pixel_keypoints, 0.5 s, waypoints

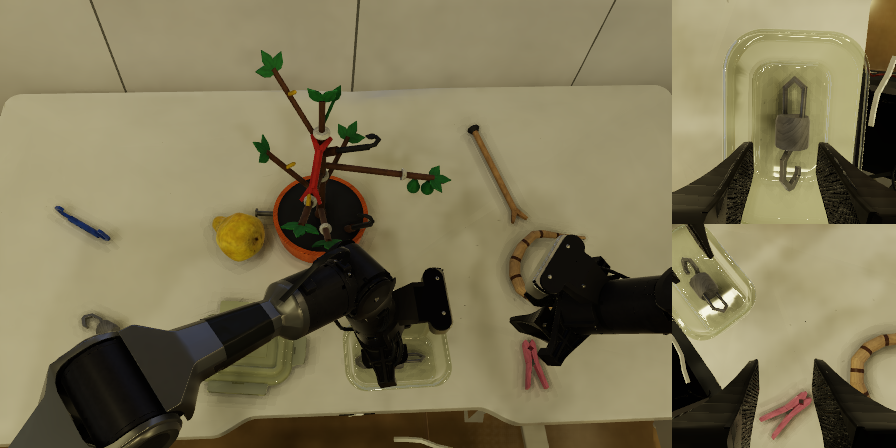R 238 107 767, -46 16 87, 56 -71 43, 35. L 69 158 819, 22 47 86, 10 86 -50, 41. Camera 855, 3 -50 -86

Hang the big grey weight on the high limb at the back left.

R773623500683654501700606499 L550654561560742546554675552
